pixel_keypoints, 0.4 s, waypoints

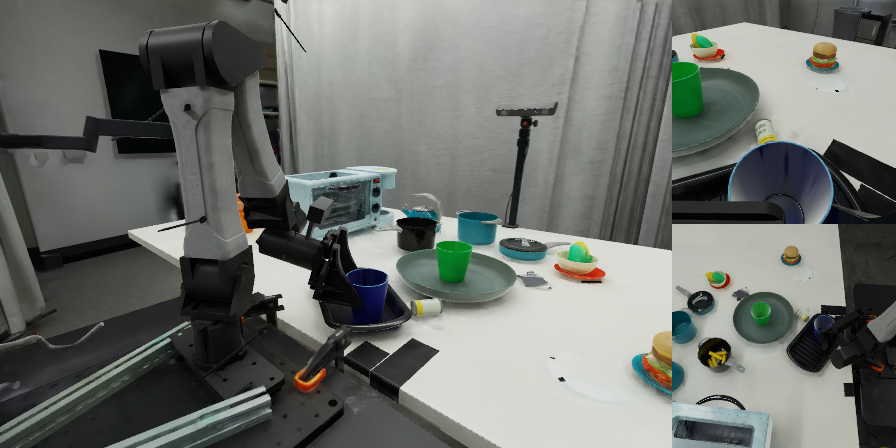R 40 127 597, 95 31 -8, -16 25 -95, 74. Camera 327, -3 -97 -26

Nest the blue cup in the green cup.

R461573498524590494520622502
